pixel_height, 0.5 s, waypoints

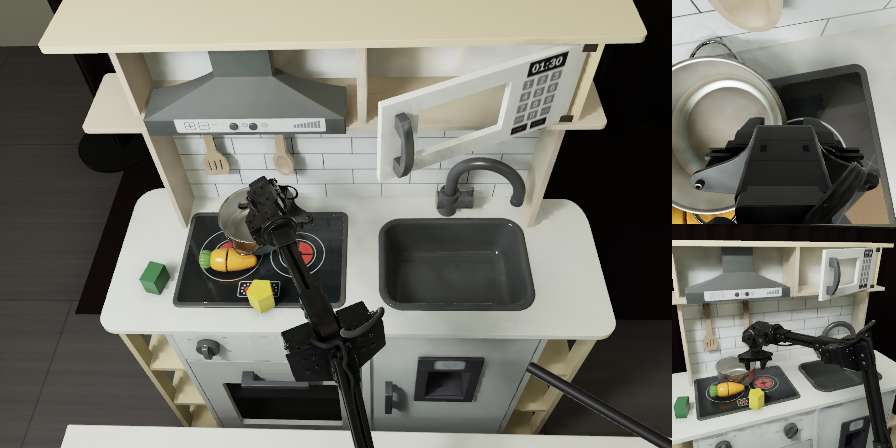R -120 782 617, 9 90 43, 98 0 -21, 31. Camera 830, -4 79 61, 100 5 0

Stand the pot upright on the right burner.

R287221048500500500469
